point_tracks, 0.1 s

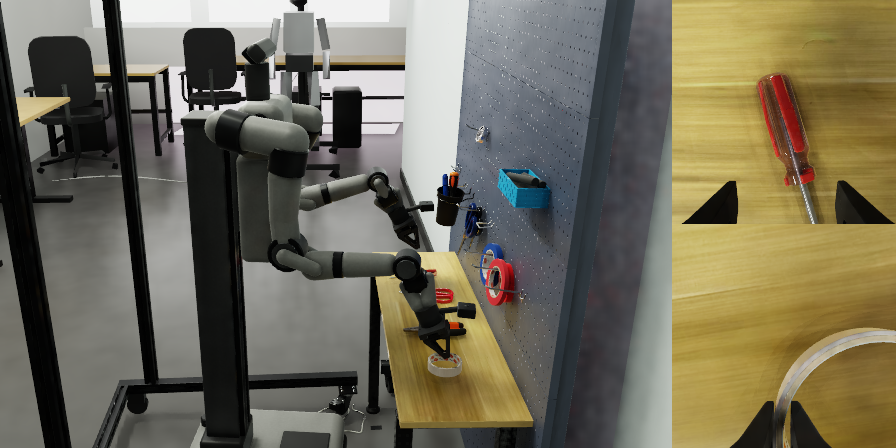R 263 311 1651, 41 88 25, -15 34 -93, 7. L 248 60 2140, 51 81 29, 0 34 -94, 39. Base. Camera 907, 0 -94 -34
0: (426.8, 310.9, 1.621)
1: (445.4, 350.3, 1.664)
2: (445.4, 355.9, 1.639)
10: (397.0, 211.9, 2.105)
11: (416.7, 246.8, 2.112)
12: (414.5, 239.8, 2.168)
base: (0.000, 0.000, 0.000)

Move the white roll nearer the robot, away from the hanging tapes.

0: (426.2, 311.4, 1.622)
1: (444.6, 351.5, 1.661)
2: (444.6, 355.7, 1.643)
